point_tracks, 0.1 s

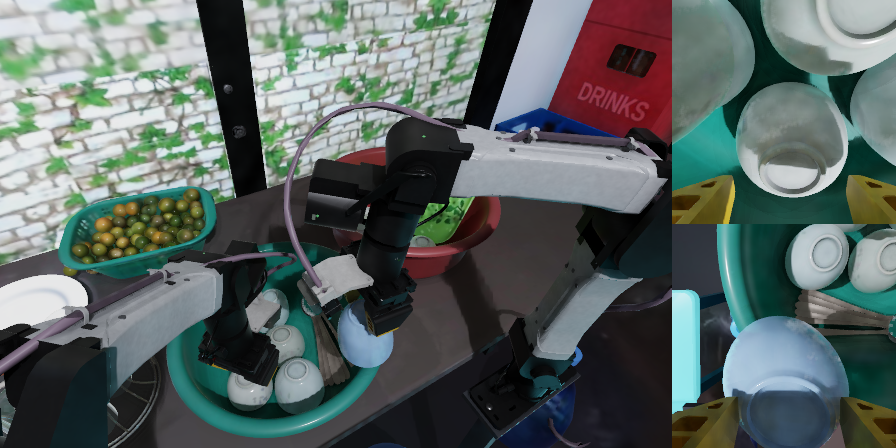R 39 121 500, -17 80 58, -49 -58 65, 50. L -154 242 597, 0 74 67, 94 24 -26, 57. Camera 651, 0 -74 -67
0: (384.5, 244.6, 0.431)
1: (377.8, 329.2, 0.478)
2: (350.6, 292.6, 0.523)
10: (229.9, 329.6, 0.517)
11: (264.3, 376.8, 0.588)
12: (224.3, 361.1, 0.607)

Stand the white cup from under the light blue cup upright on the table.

0: (384.6, 244.7, 0.431)
1: (369.2, 317.7, 0.491)
2: (358.1, 302.8, 0.510)
10: (232.3, 333.4, 0.525)
11: (265.6, 380.1, 0.594)
12: (226.0, 365.2, 0.613)
